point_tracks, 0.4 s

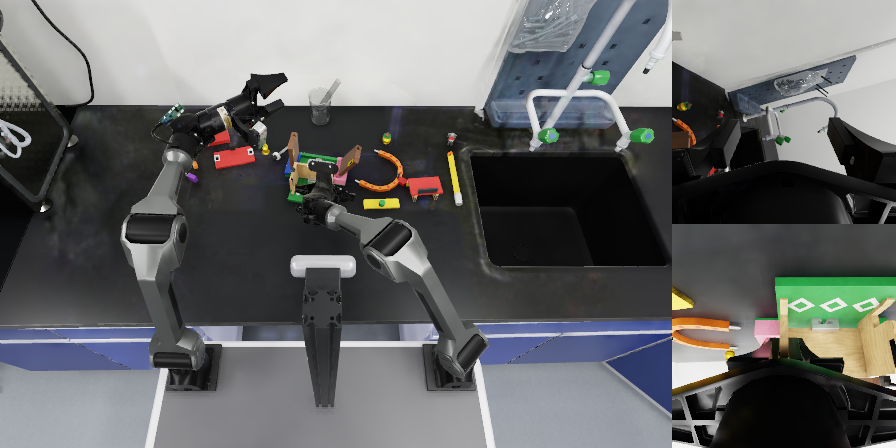R -23 -107 1187, 13 -32 94, -98 -17 8, 8. L -128 -299 942, 82 -48 32, 19 -29 -94, 86. Camera 1038, 2 -50 -87
0: (321.3, 197.7, 1.075)
1: (332.9, 187.4, 1.186)
2: (323.4, 185.9, 1.188)
10: (232.3, 113.4, 0.904)
11: (281.2, 78.3, 0.892)
12: (278.1, 105.5, 0.992)

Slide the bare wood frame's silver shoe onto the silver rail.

0: (322.1, 194.9, 1.080)
1: (331.9, 184.7, 1.192)
2: (325.1, 183.6, 1.194)
10: (232.3, 113.5, 0.904)
11: (281.3, 78.3, 0.892)
12: (278.1, 105.5, 0.992)
